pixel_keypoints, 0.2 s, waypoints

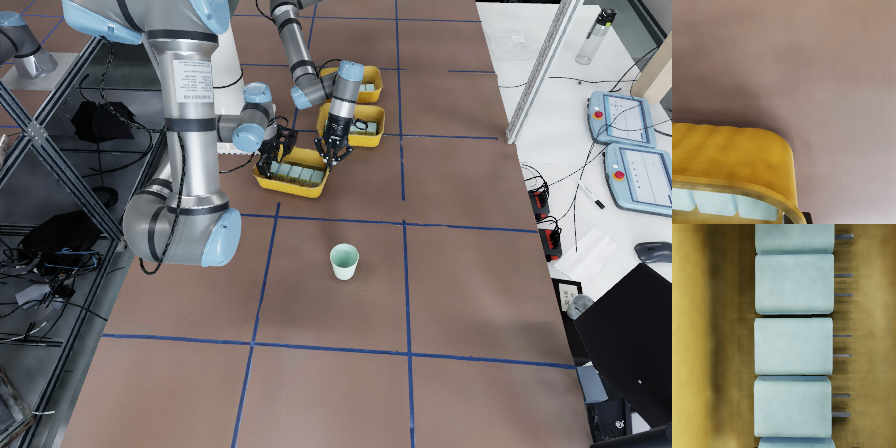R -214 -181 1349, 1 57 82, -27 79 -55, 62. L -23 -183 1302, -23 90 38, 96 27 -7, 8. Camera 1017, -1 -57 -82

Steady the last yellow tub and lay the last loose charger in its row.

R432382501442406503432435499 L501362499496417500490415500
